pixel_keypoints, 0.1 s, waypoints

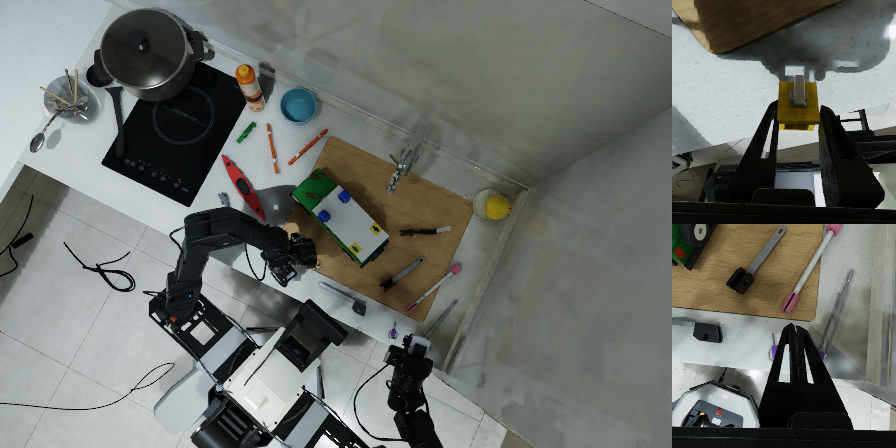R 189 289 1228, 25 -54 80, 93 36 -5, 0. L -167 127 1413, -12 24 96, 62 77 -12, 24. Camera 1458, 1 -16 -99

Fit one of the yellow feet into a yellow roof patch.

R568728500571669500578674500 L442554498444570499440562497
